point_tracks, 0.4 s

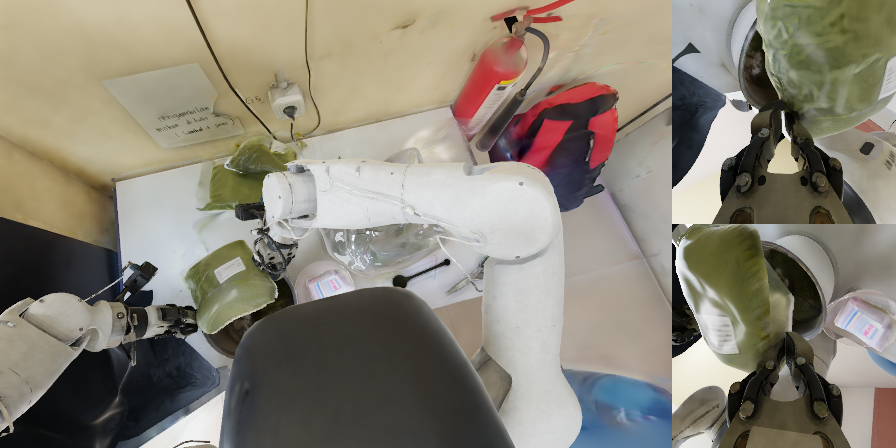R -149 104 726, -36 62 69, 80 -17 57, 0. L -296 199 697, 55 16 82, 74 -54 -40, 0. Camera 951, 0 -27 -96
0: (281.5, 239.2, 0.643)
1: (264.0, 272.8, 0.720)
2: (272.4, 270.5, 0.732)
10: (135.8, 323.3, 0.599)
11: (198.2, 316.2, 0.693)
12: (192.7, 320.2, 0.701)

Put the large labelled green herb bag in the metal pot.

0: (290.4, 266.1, 0.646)
1: (274.1, 304.4, 0.711)
2: (282.6, 302.3, 0.722)
10: (155.2, 344.5, 0.610)
11: (217.0, 340.7, 0.693)
12: (212.0, 345.1, 0.701)
